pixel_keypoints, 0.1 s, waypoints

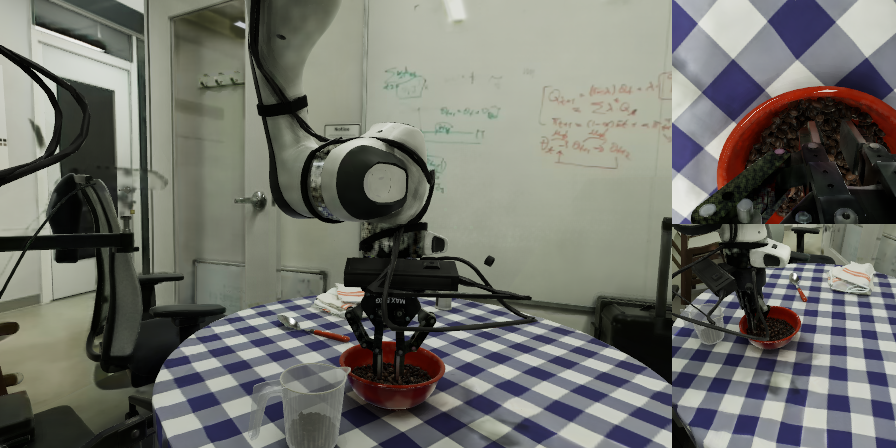R 76 211 572, -2 100 8, -99 -3 14, 20. Camera 323, 2 -100 -9

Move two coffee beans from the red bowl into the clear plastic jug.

R557613505571735507540731506
